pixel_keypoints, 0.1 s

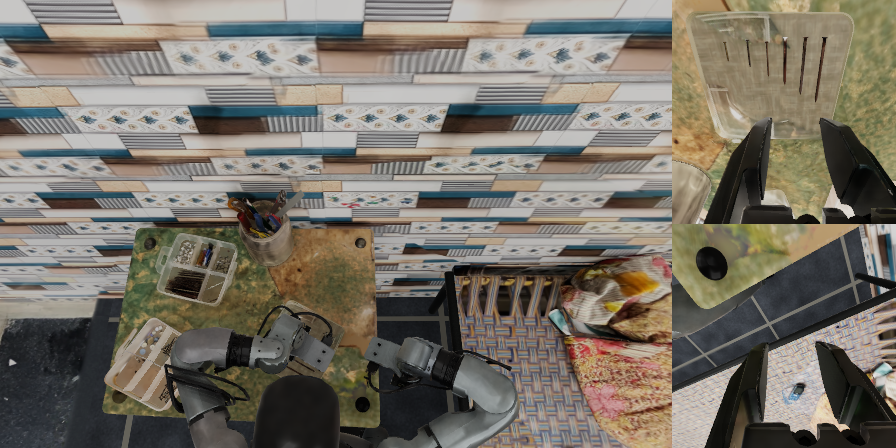R 146 323 1005, 0 45 89, 47 -79 40, 35. L -91 274 1027, 0 44 90, -47 79 -39, 35. Camera 1142, -1 -44 -90

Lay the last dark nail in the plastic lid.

done
